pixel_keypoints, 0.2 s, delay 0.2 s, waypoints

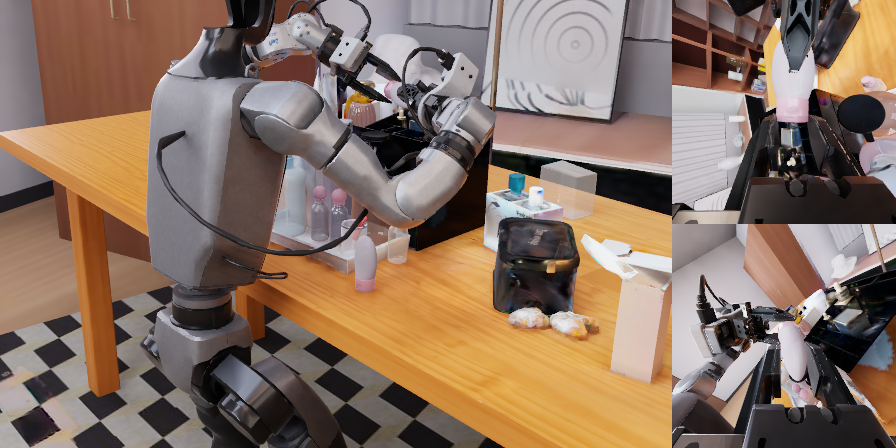R 116 -203 1297, -36 -35 86, 70 50 50, 26. L 92 -221 1345, 84 54 1, -54 84 0, 30. Camera 530, 1 -94 -35

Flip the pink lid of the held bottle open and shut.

R609334499567297501580315496 L496240498545323496569270495
